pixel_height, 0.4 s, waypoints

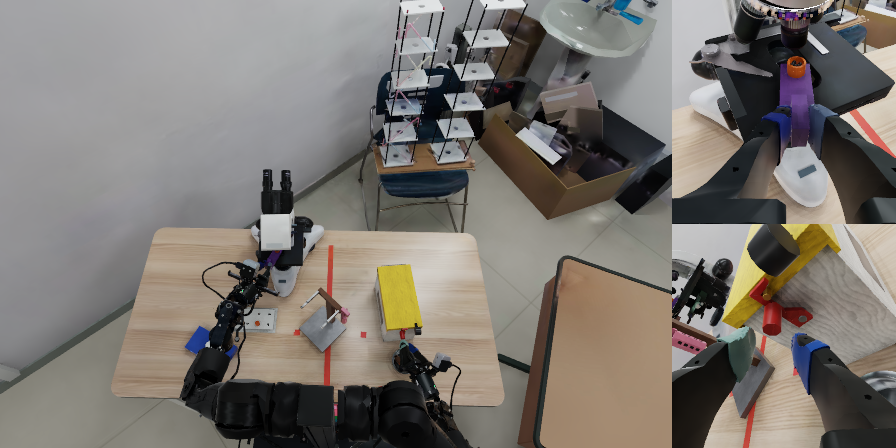R 212 1192 322, -28 18 94, 69 72 6, 25. L -201 1115 544, 40 27 87, 91 -1 -42, 10. Camera 1325, 1 85 52, 100 -1 0

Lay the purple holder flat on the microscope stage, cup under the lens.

R406345133500500500501 L271259211500500500490
